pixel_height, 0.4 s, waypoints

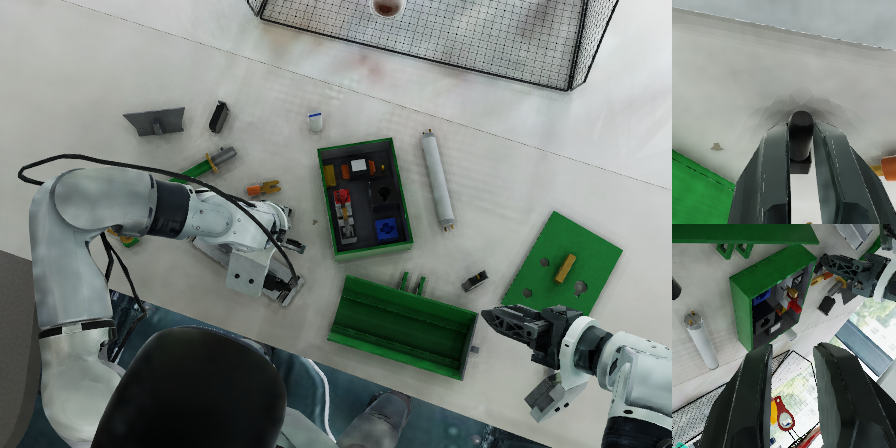R 180 734 103, -67 62 41, -73 -65 -22, 20. L -87 875 250, 11 95 28, -93 0 38, 10. Camera 889, -1 96 28, 100 1 0

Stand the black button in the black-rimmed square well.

R497314156500500500499 L282220041484483486490
